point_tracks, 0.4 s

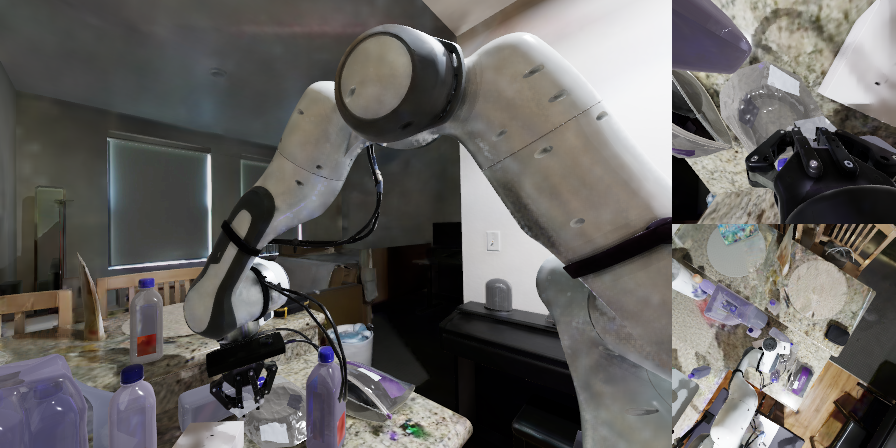R -177 394 565, 14 99 4, -91 15 -40, 25. Camera 406, -2 -100 1
0: (241.8, 357.4, 0.560)
1: (261.7, 408.6, 0.574)
2: (239.7, 417.7, 0.556)

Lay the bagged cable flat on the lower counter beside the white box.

0: (243.1, 358.4, 0.558)
1: (256.4, 412.6, 0.566)
2: (246.3, 416.6, 0.559)
